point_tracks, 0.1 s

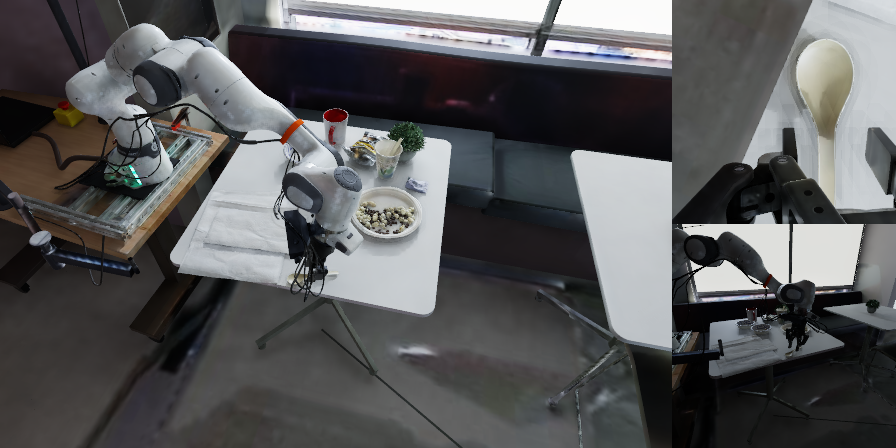R -69 129 1161, -27 67 69, -19 -74 65, 46. Camera 977, 0 -67 -74
0: (321.5, 243.2, 1.078)
1: (312.4, 281.4, 1.140)
2: (308.8, 261.8, 1.182)

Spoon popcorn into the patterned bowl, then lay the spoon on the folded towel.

0: (322.7, 245.1, 1.086)
1: (314.7, 283.4, 1.147)
2: (310.9, 264.1, 1.190)
